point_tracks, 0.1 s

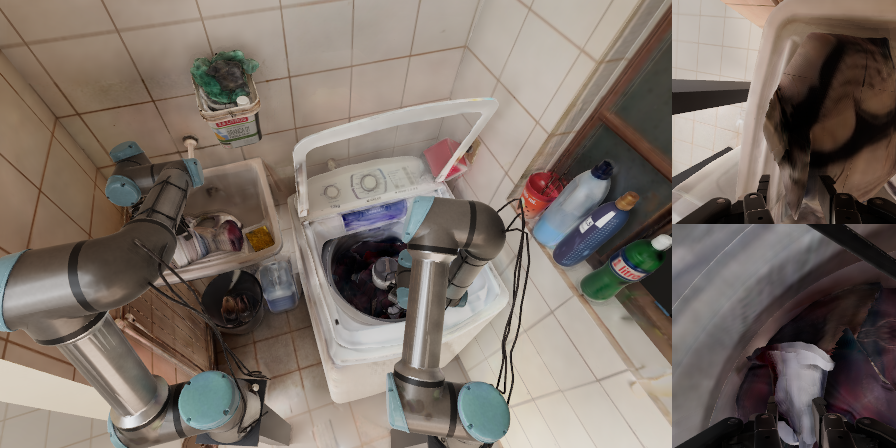R 264 325 1415, 4 67 74, -77 -45 46, 30. L -478 28 1125, 25 71 66, -42 -53 73, 44. Camera 1737, 0 -56 -83
0: (404.3, 288.3, 1.327)
1: (406.6, 307.8, 1.403)
2: (396.0, 300.8, 1.426)
10: (165.9, 204.8, 1.046)
11: (186.3, 227.2, 1.149)
12: (188.4, 238.1, 1.102)

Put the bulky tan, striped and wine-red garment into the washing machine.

0: (404.3, 288.9, 1.332)
1: (403.4, 306.1, 1.416)
2: (399.2, 303.3, 1.426)
10: (167.8, 207.0, 1.053)
11: (187.9, 229.1, 1.155)
12: (190.1, 240.0, 1.108)
